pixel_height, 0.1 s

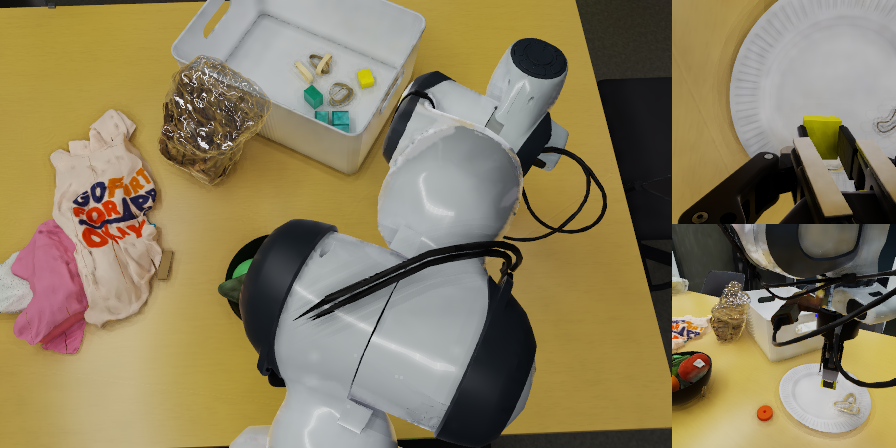R 238 923 479, 0 100 3, -29 -3 96, 26. Camera 1014, 0 92 40, 100 0 0

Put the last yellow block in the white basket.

R476186096497502500474
